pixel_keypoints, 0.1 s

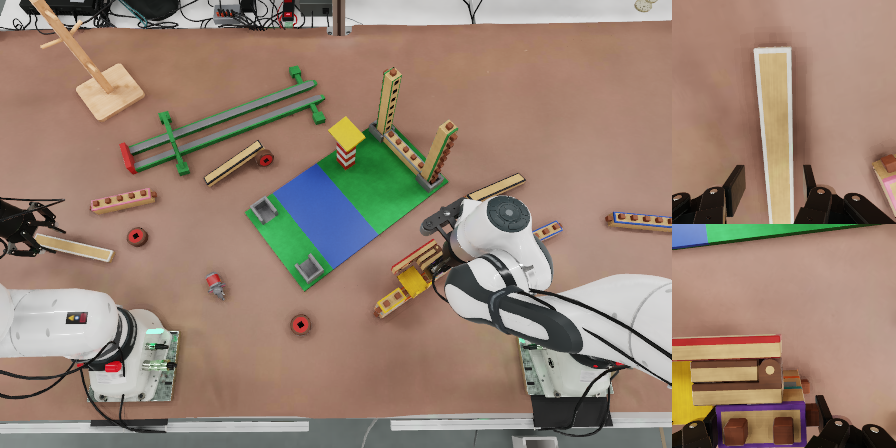R 267 98 989, -1 31 95, 83 -52 18, 75. L -722 43 1031, 26 40 88, 23 -91 34, 51. Camera 1036, -1 -35 -94

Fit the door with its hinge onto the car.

R620545520597572521615554513 L176497500229504501214546499
